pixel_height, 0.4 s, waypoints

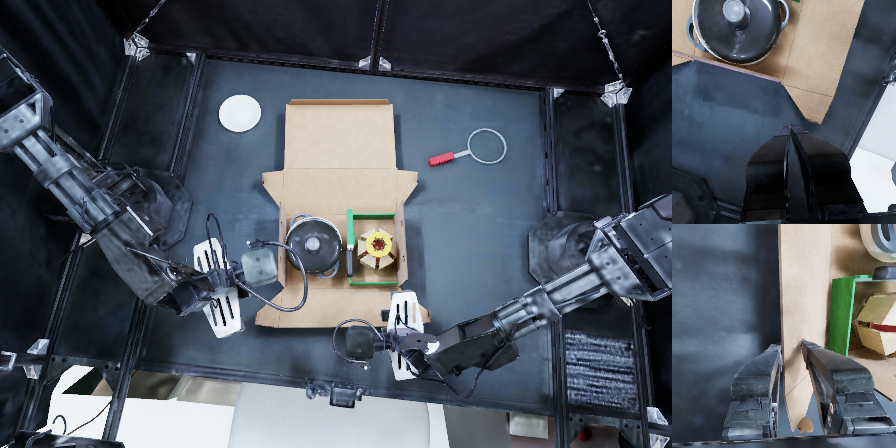R 106 848 59, -26 91 32, -2 -34 94, 17. L -151 752 104, 31 94 11, 32 0 -95, 0. Camera 897, 1 96 29, 100 -1 0

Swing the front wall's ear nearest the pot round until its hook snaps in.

R386306068481502501491 L246292148499501498500
